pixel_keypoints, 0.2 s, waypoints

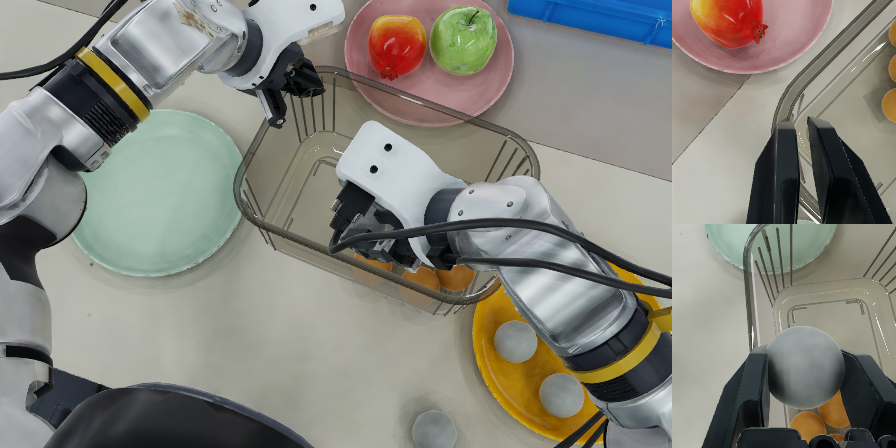R 20 -2 589, -59 -2 81, 51 -79 34, 34. L -17 -136 670, 56 10 82, 37 86 -35, 7. Camera 695, 0 -37 -93

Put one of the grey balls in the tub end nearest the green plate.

R621463542513485545540431536 L399231500487302502479277498
